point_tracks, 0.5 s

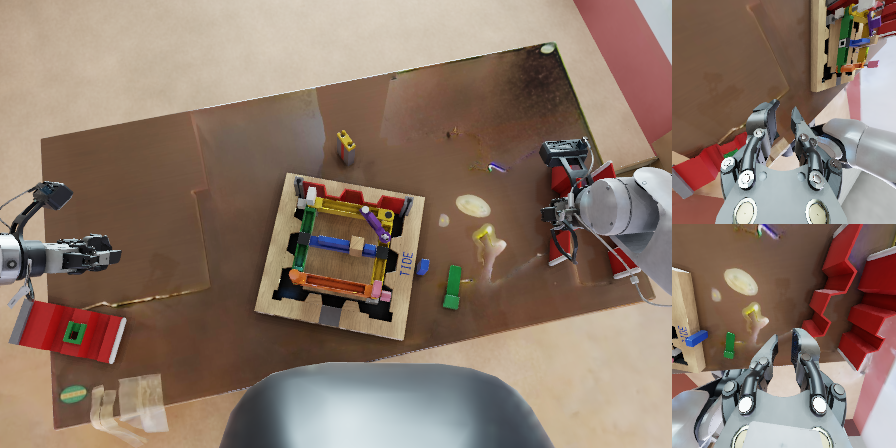R 400 -17 910, -2 3 100, 100 -9 3, 18. L -390 54 853, 62 0 79, 78 10 -61, 16. Camera 1005, 0 -28 -96
0: (587.5, 211.1, 0.790)
1: (542.7, 215.6, 0.910)
2: (562.9, 213.7, 0.911)
10: (34.3, 258.8, 0.758)
11: (115.7, 256.4, 0.842)
12: (105.4, 253.6, 0.864)

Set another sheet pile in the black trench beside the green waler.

0: (620.8, 216.8, 0.790)
1: (574.5, 218.1, 0.911)
2: (595.8, 220.3, 0.910)
10: (34.4, 258.9, 0.758)
11: (115.9, 256.5, 0.842)
12: (105.4, 253.7, 0.864)
